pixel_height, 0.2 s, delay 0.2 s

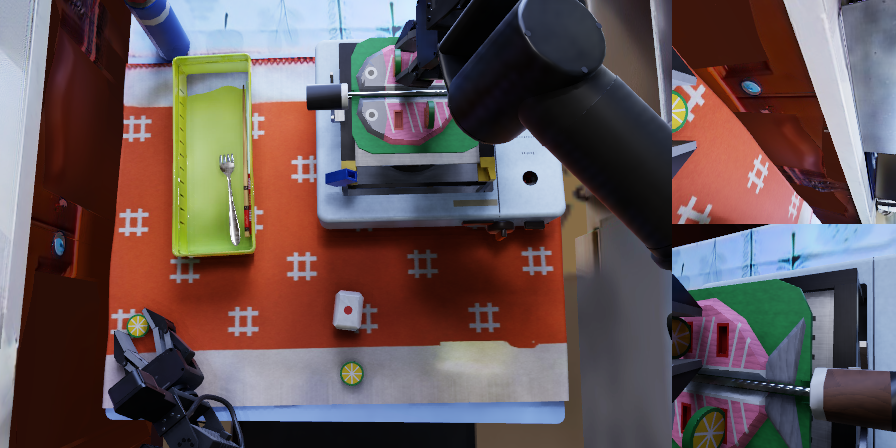R 76 647 324, -33 94 11, 1 12 -99, 33. L -303 826 4, -59 38 72, 77 -1 64, 42. Camera 843, -2 98 19, 100 2 0

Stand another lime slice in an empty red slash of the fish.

R409061197500501500515 L138329015500500501458
